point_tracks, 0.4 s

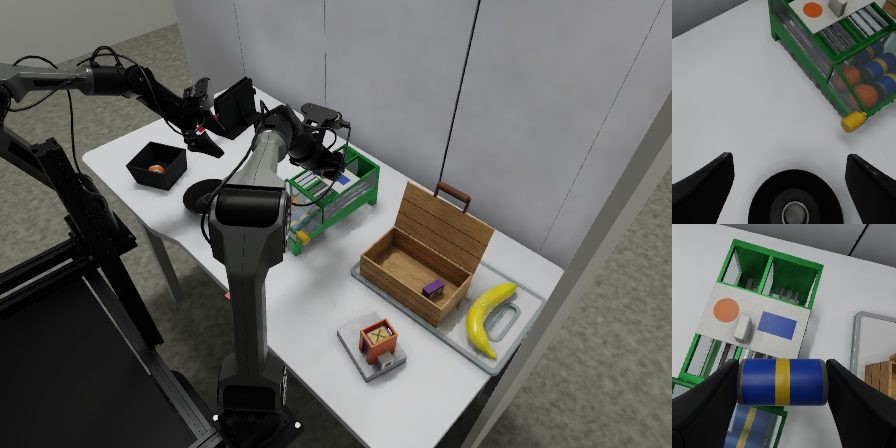R -21 -125 989, 36 15 92, 85 35 -39, 57. L -271 -192 1069, 63 47 62, 14 72 -68, 79. Camera 836, 0 -69 -73
0: (302.5, 148.3, 0.878)
1: (311.3, 160.0, 1.003)
2: (341.8, 170.9, 0.974)
10: (174.0, 108.3, 0.995)
11: (217.4, 153.9, 1.035)
12: (218.9, 128.3, 1.103)

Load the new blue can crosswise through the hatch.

0: (317.2, 140.5, 0.924)
1: (332.1, 148.9, 1.046)
2: (357.1, 161.1, 1.012)
10: (174.0, 108.3, 0.995)
11: (217.4, 154.0, 1.034)
12: (218.9, 128.3, 1.103)
